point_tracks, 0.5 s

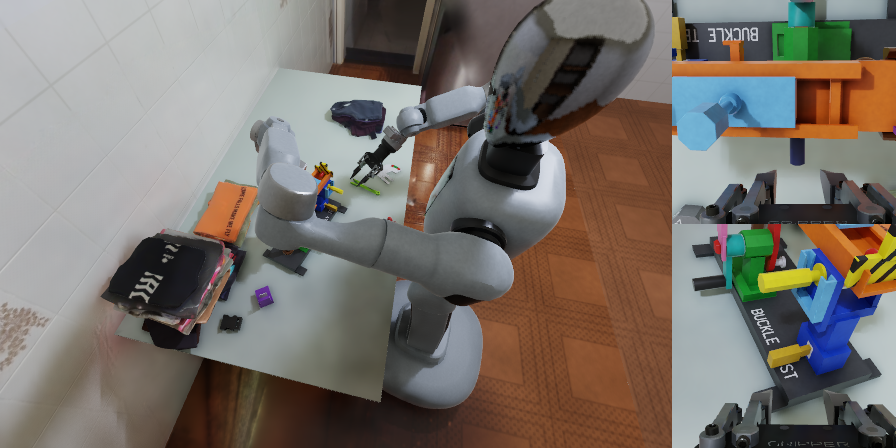R 75 -168 1220, -66 67 35, -59 -75 31, 39. L -188 -90 1062, -10 43 90, -48 77 -42, 34. Camera 1041, 0 -57 -82
0: (376.9, 158.2, 1.179)
1: (359.9, 186.3, 1.211)
2: (350.7, 175.7, 1.230)
10: (278.4, 177.6, 0.955)
11: (276.2, 203.4, 1.051)
12: (285.1, 191.7, 1.074)

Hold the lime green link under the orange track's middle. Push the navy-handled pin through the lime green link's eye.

0: (374.4, 153.9, 1.191)
1: (363.0, 183.6, 1.239)
2: (350.9, 174.7, 1.242)
10: (278.7, 177.5, 0.954)
11: (276.5, 203.3, 1.050)
12: (285.4, 191.8, 1.073)
